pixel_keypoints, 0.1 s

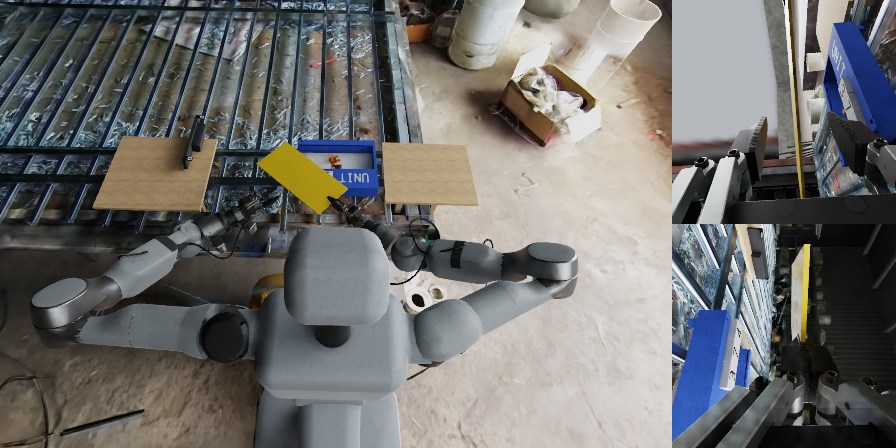R -20 -78 1150, -73 -59 33, 2 -51 -86, 3. L -190 -98 1155, 80 -51 32, -2 51 86, 49. Camera 1206, 3 -51 -86

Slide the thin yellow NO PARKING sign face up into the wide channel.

R523496500494465497494460504 L405483498440466502436444495
